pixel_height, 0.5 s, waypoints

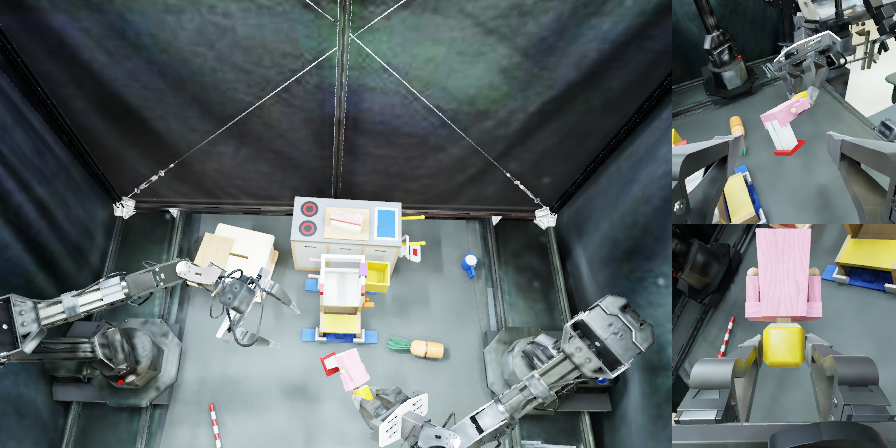R 77 1050 125, -71 58 40, 71 55 44, 32. L -76 932 236, 84 38 -40, -46 9 -88, 64. Camera 1245, 2 90 44, 100 -2 0

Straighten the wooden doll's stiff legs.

R368397199532479494468 L298341290491496505501
